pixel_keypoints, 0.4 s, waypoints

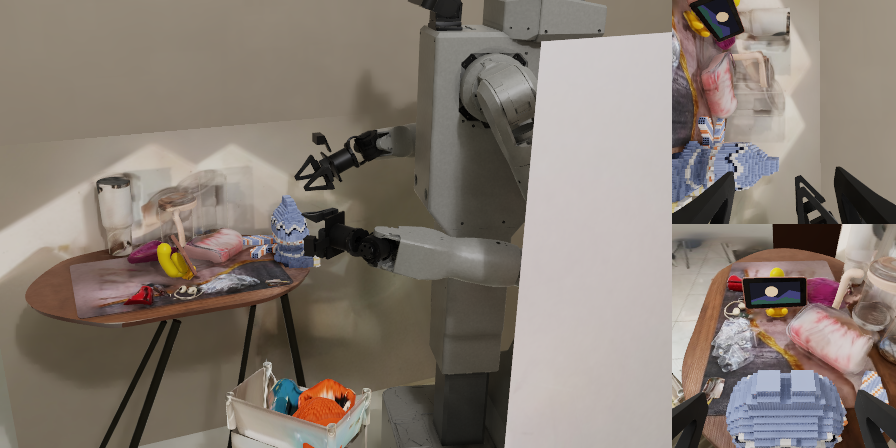R -88 -115 2069, -87 48 -13, -32 -33 89, 89. L -69 7 1831, -78 -21 59, -1 -94 -35, 62. Camera 832, 0 -94 -34

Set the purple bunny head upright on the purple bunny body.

R506409501474451500462433503 L510521500471479499472530501
